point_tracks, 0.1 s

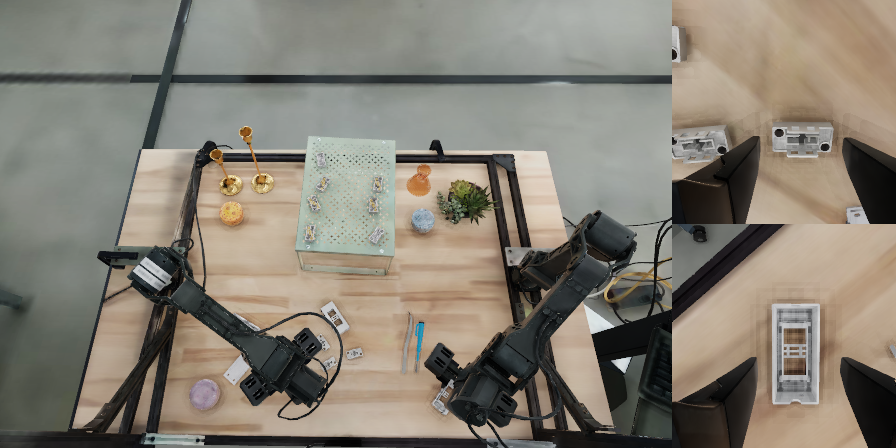R 257 365 880, -18 60 78, -76 -59 27, 48. L -118 334 943, -1 40 92, -76 60 -27, 48. Camera 1022, -1 -42 -91
0: (480.4, 375.4, 0.787)
1: (468.5, 403.7, 0.871)
2: (441.9, 381.7, 0.890)
10: (279.0, 363.7, 0.833)
11: (273.3, 378.3, 0.934)
12: (296.5, 358.0, 0.952)

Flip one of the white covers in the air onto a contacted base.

0: (480.5, 375.5, 0.787)
1: (468.6, 403.8, 0.871)
2: (441.8, 381.6, 0.890)
10: (279.3, 363.9, 0.838)
11: (273.4, 378.4, 0.939)
12: (296.8, 358.1, 0.957)
